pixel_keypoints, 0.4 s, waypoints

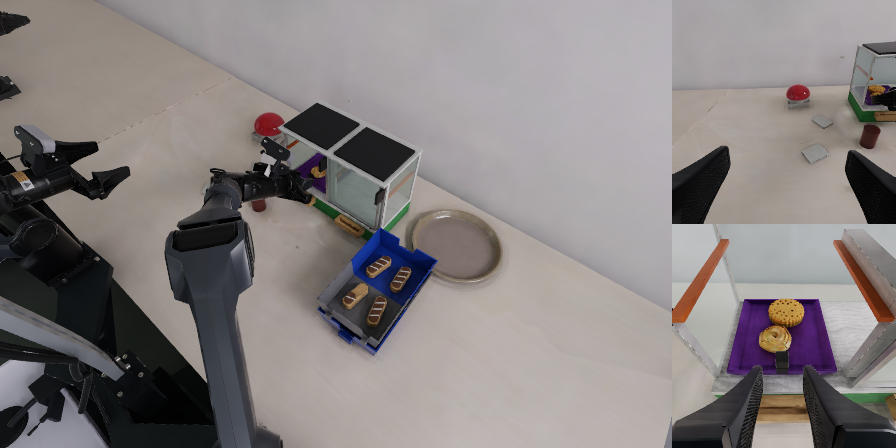R -80 -105 871, 56 -19 81, 76 50 -42, 33. L -463 -129 745, 56 -46 69, 79 53 -30, 100. Camera 698, 0 -63 -78

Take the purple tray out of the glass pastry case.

R439434522466421519481434523
